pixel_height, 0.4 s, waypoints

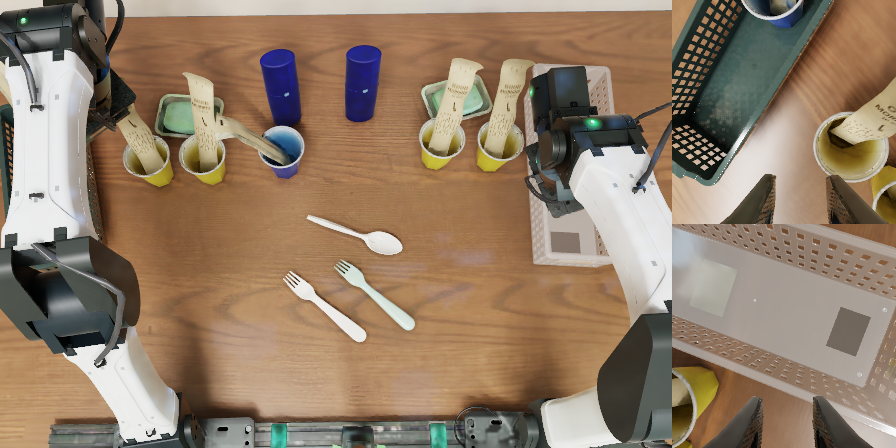R 323 743 309, 37 90 21, 30 9 -95, 25. L -338 683 370, -35 93 11, 65 16 74, 26. Camera 900, 0 95 32, 100 0 0

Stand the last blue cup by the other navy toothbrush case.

R564184156500500500501 L023121188527441507501
